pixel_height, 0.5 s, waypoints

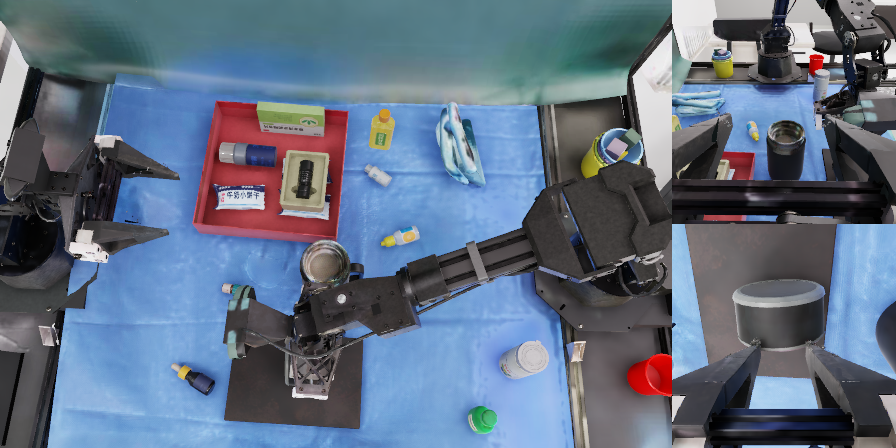R -31 845 117, -14 99 -7, 5 8 100, 32. L -207 641 270, 100 6 -6, -6 1 -100, 69. Camera 942, 1 94 35, 100 -1 0

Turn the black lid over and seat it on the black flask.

R299355110509501483500 L164203301500500500500
